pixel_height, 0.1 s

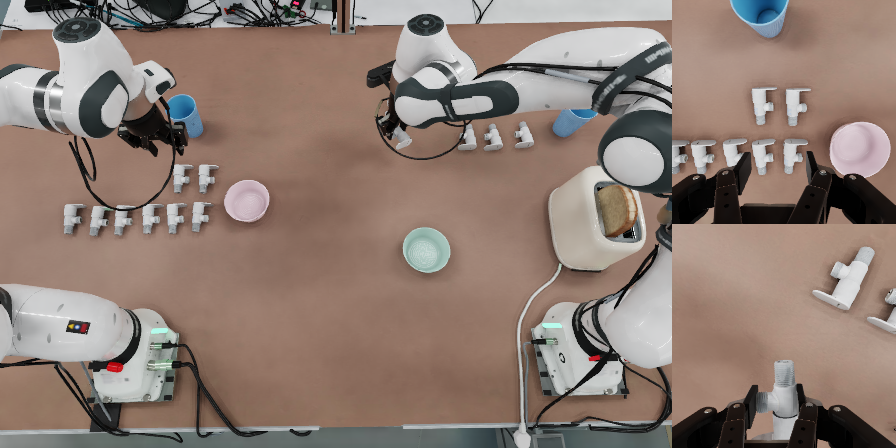R 157 932 617, -2 100 -2, 87 3 49, 41. L -397 814 488, 0 100 0, 100 0 3, 58. Camera 1025, -1 94 35, 100 1 0

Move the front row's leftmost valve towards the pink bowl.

R383136101502475497460 L168151211500500500501
